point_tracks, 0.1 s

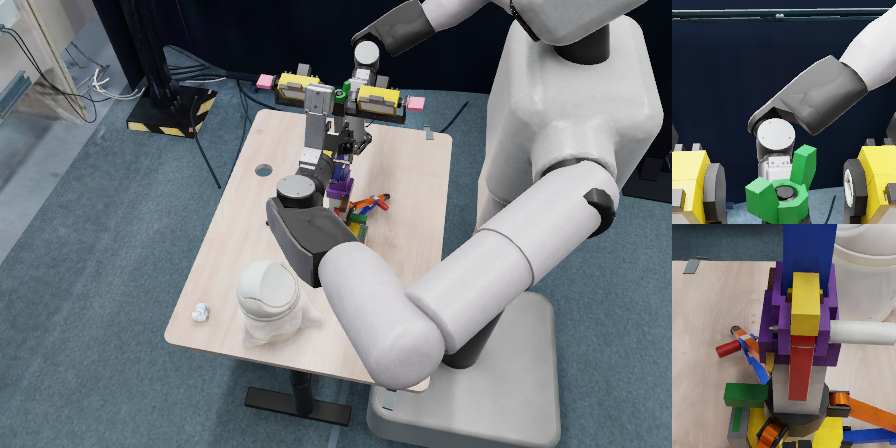R 31 -152 1263, -17 98 -11, -98 -16 12, 0. L 2 -186 1027, 23 -60 77, 97 19 -14, 27. Camera 1121, 0 -60 -80
0: (357.5, 111.5, 1.277)
1: (353.2, 160.4, 1.262)
2: (345.0, 159.2, 1.265)
10: (321.5, 159.0, 0.935)
11: (348.7, 129.8, 1.024)
12: (325.1, 125.9, 1.031)

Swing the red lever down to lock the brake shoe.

0: (359.7, 98.3, 1.280)
1: (355.3, 146.9, 1.266)
2: (347.1, 145.7, 1.268)
10: (319.2, 165.7, 0.921)
11: (347.1, 135.4, 1.010)
12: (323.1, 131.4, 1.017)
